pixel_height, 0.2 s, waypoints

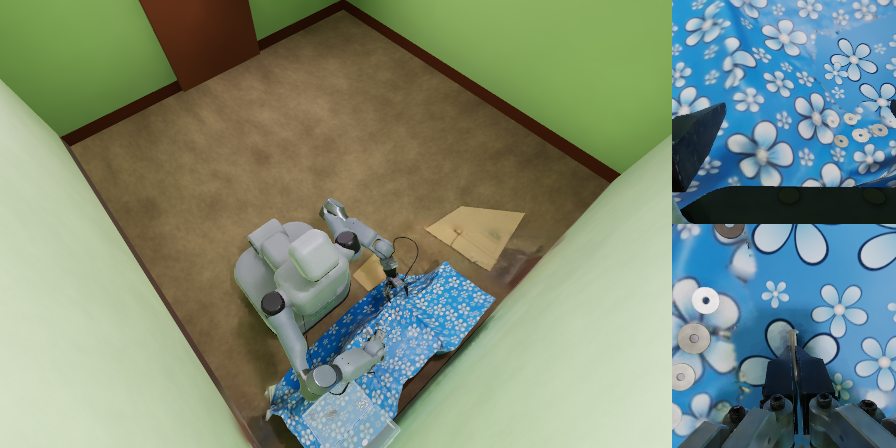R 216 1859 294, 16 94 30, 88 0 -47, 3. L 337 1752 486, 31 59 -75, -91 -4 -41, 101. Camera 1860, 0 88 48, 100 0 0

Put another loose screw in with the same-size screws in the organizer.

R377341024500500500497
